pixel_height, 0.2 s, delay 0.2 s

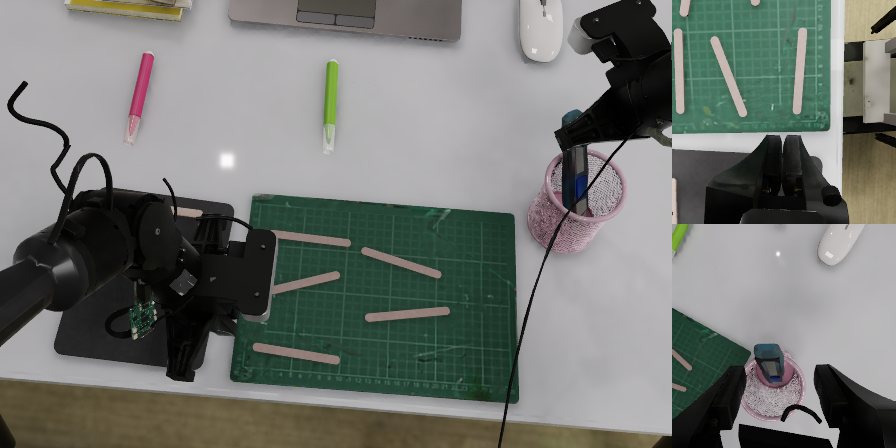R 290 695 433, -15 95 28, 90 1 44, 56. L -81 804 265, 30 95 -2, -14 2 -99, 0. Camera 853, 4 91 42, 100 -4 0

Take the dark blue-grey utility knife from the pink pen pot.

R603124168501499500499 L230328063495502496500
